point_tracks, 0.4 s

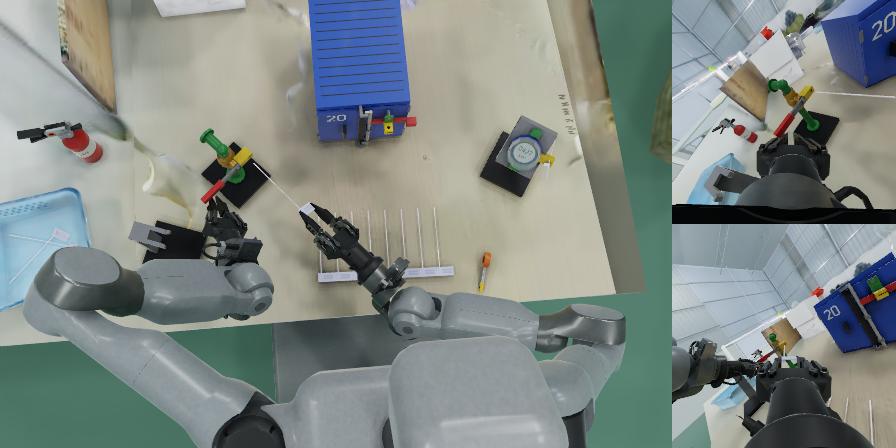R -58 -28 1384, -72 -68 16, 59 -47 66, 37. L -266 -54 1414, -35 -65 67, 84 10 53, 14. Camera 1492, 0 -20 -98
0: (349.1, 249.5, 1.364)
1: (300.2, 217.2, 1.365)
2: (316.8, 205.0, 1.402)
10: (227.3, 235.4, 1.333)
11: (221.3, 199.9, 1.423)
12: (206.6, 198.1, 1.405)

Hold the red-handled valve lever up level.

0: (346.4, 245.3, 1.366)
1: (298.7, 212.1, 1.369)
2: (313.2, 201.6, 1.402)
10: (227.3, 235.3, 1.333)
11: (221.2, 199.8, 1.423)
12: (206.7, 198.0, 1.405)
